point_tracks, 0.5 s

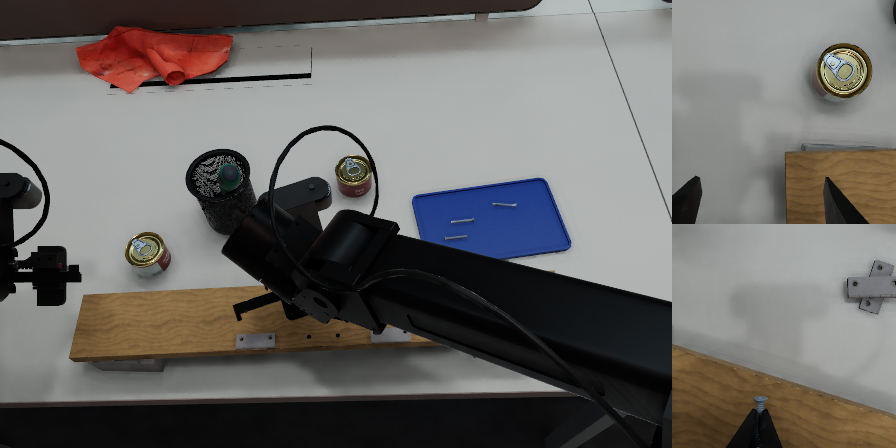R -30 69 659, -11 9 99, 94 -30 13, 3. L -338 57 640, 6 3 100, 100 -1 -6, 57. Camera 691, -7 -53 -85
0: (319.0, 285.2, 0.540)
1: (301.3, 286.2, 0.657)
2: (320.0, 279.9, 0.660)
10: (-38.1, 281.8, 0.521)
11: (71.6, 273.9, 0.638)
12: (6.0, 274.0, 0.643)

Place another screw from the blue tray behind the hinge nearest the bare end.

0: (233.0, 320.2, 0.536)
1: (247.5, 306.9, 0.657)
2: (264.5, 305.7, 0.656)
10: (-37.9, 282.0, 0.521)
11: (72.0, 274.1, 0.638)
12: (5.9, 274.2, 0.643)
